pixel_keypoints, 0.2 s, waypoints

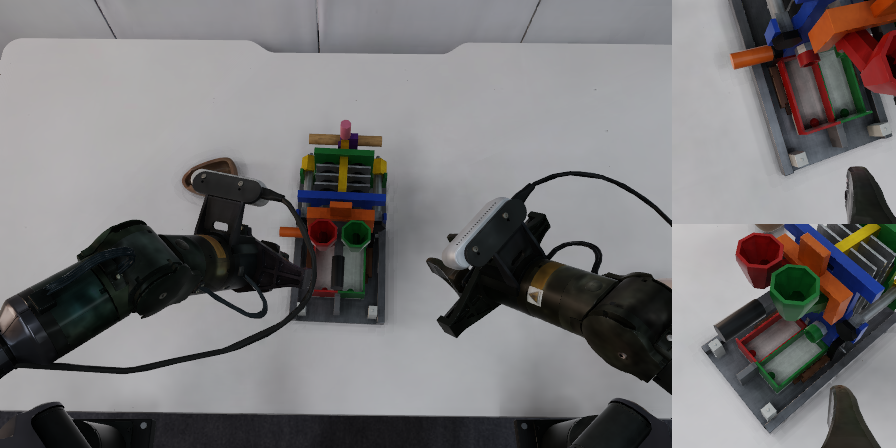R 131 36 633, -52 -19 83, 68 -68 27, 32. L -79 43 658, 37 2 93, 91 18 -37, 21. Camera 858, 0 -38 -92

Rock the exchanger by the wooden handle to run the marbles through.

R702614506599584497630536501 L378561500451560499418547502
